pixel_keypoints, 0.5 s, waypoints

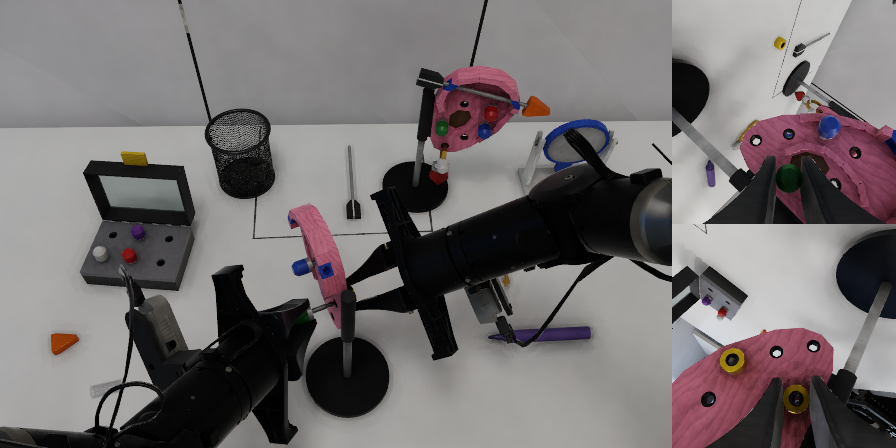R 19 69 569, -78 35 52, 35 93 -10, 16. L -39 91 549, 44 -33 83, -27 -94 -23, 15. Camera 623, -1 -62 -78

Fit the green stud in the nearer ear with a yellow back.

R629546503519590501526618504 L386749500457629505462656498
